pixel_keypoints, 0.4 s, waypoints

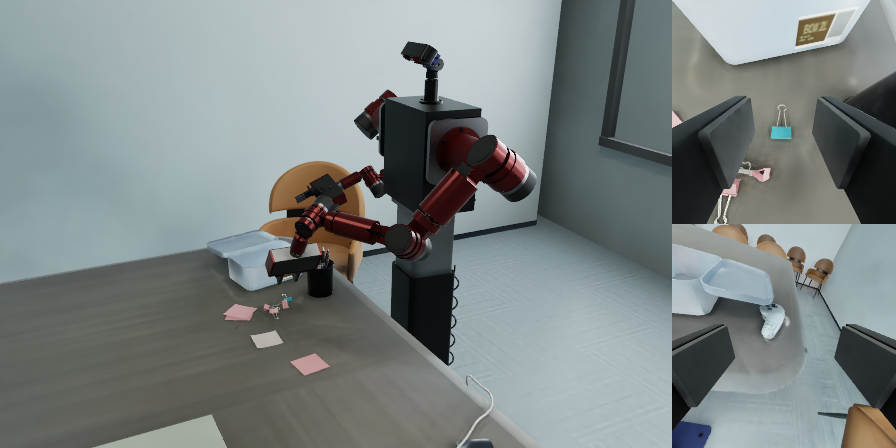R -121 -71 2383, -87 47 -16, -43 -55 71, 78. L -148 161 1924, -24 55 80, 92 -13 37, 41. Camera 890, 0 -94 -34

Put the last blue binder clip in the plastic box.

L461566492463593492444599493
